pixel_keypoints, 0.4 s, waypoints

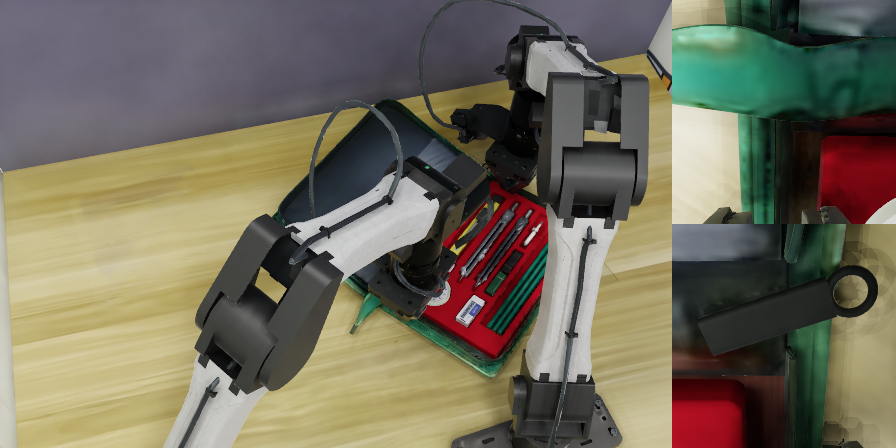R 256 -62 1211, 0 57 82, 58 -67 46, 14. L 93 106 1084, 0 56 83, 60 -66 45, 13. Camera 989, 0 -56 -83

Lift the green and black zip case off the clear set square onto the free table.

R690354500670446501680426499 L577560514576621512564644513
